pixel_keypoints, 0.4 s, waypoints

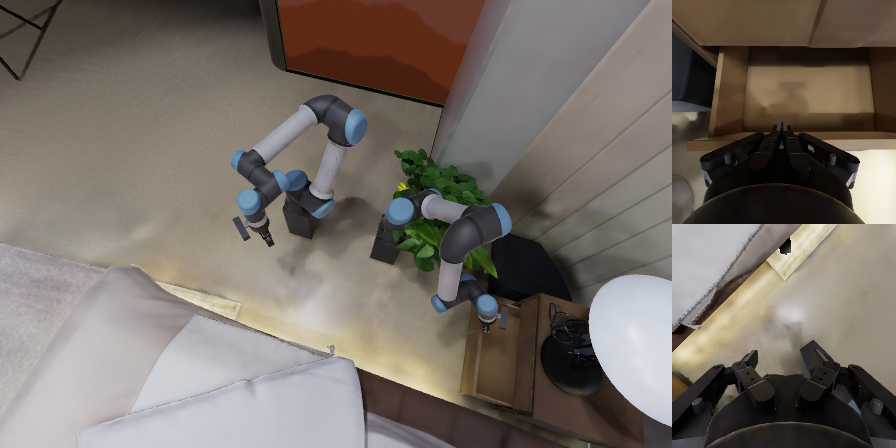R -284 46 1356, 1 42 91, -53 -77 36, 85. L 708 466 1580, 35 50 79, -31 86 -40, 1. Camera 1629, 0 -42 -91

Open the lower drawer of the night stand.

R424498500 L638632505639644506639642504
